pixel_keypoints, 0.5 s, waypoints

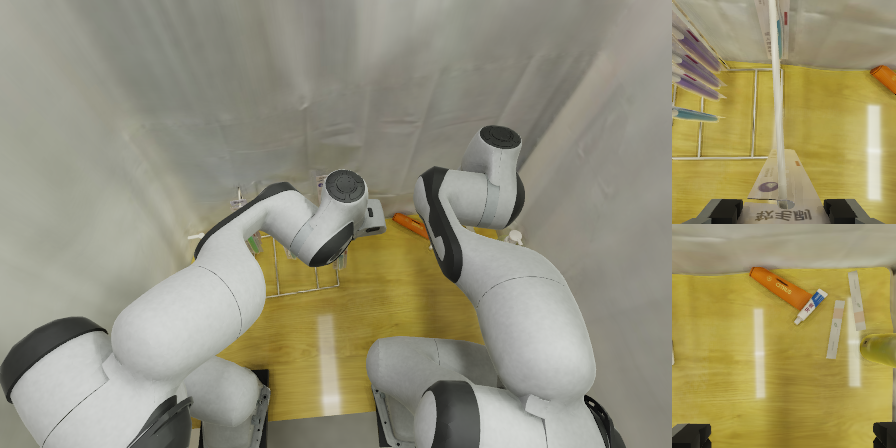R 287 -13 891, 1 49 87, 100 -7 3, 78. L 12 34 904, -2 35 94, 99 -14 7, 40. Camera 1126, -1 -48 -88

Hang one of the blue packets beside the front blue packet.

R635449500599494500640490500 L503466536513493531491498531
